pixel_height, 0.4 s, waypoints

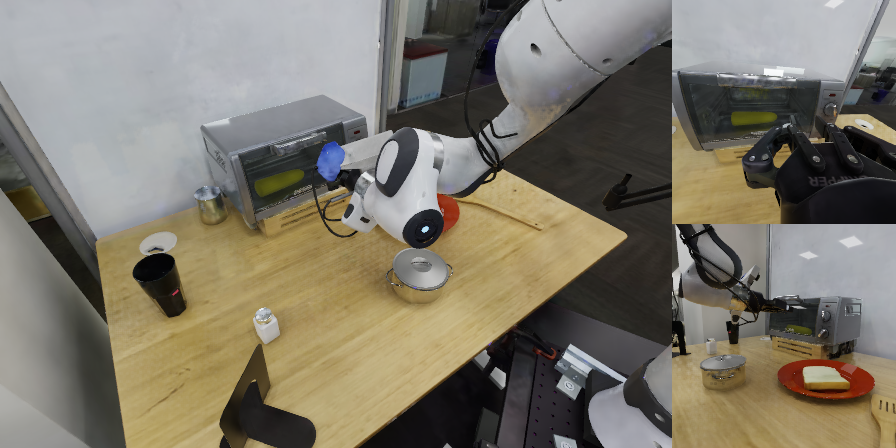R 14 417 704, -35 21 91, 92 -12 38, 40. Camera 615, 0 65 76, 100 0 0

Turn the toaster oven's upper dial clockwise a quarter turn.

R375153186513496482499
